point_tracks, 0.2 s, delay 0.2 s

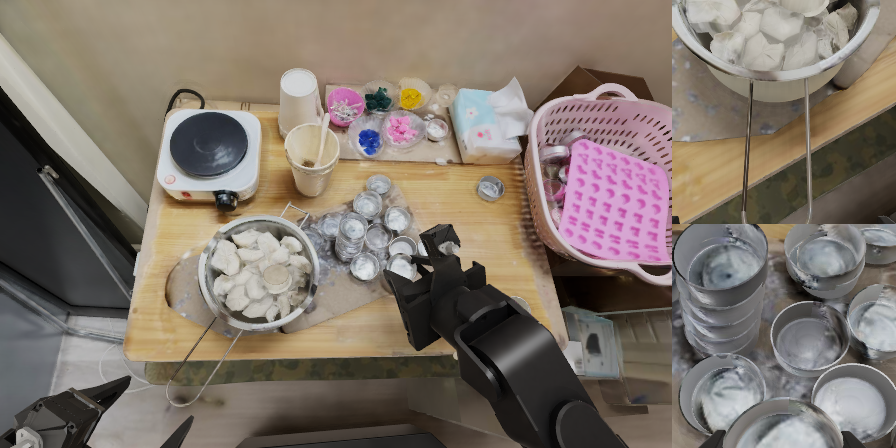R 86 59 472, -42 -36 83, 87 -42 26, 38. L -160 160 318, 28 -29 92, 88 46 -12, 64. Camera 511, 7 -39 -92
0: (471.0, 325.6, 0.372)
1: (384.2, 280.6, 0.464)
2: (421.4, 260.2, 0.479)
10: (-8.1, 569.9, 0.208)
11: (190.6, 436.4, 0.313)
12: (110.6, 384.7, 0.323)

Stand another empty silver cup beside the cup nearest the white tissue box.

0: (478.0, 325.9, 0.369)
1: (391.3, 278.6, 0.462)
2: (425.6, 260.0, 0.476)
10: (-8.2, 569.5, 0.208)
11: (190.9, 436.2, 0.313)
12: (110.1, 384.3, 0.323)
